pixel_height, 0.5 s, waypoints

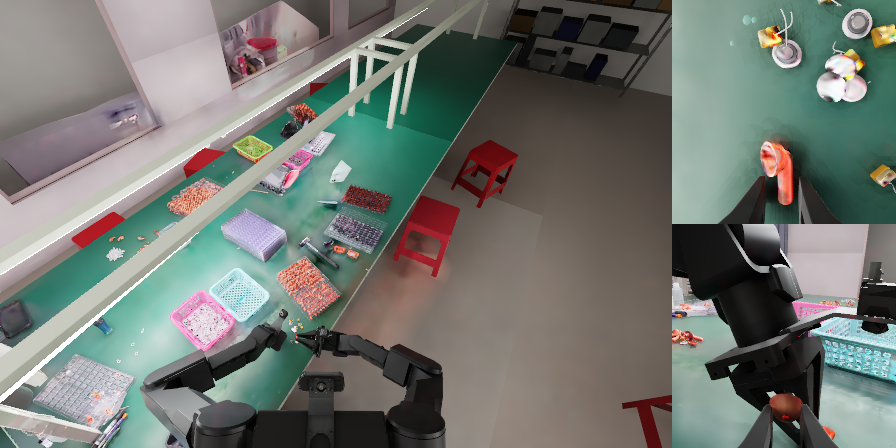R -124 1134 437, -98 -13 11, 12 -3 99, 13. L -207 1201 466, 20 91 35, 86 0 -51, 16. Camera 1215, 1 75 66, 100 -1 0

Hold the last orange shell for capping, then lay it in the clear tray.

R299338082500500500496 L280337012500500501488
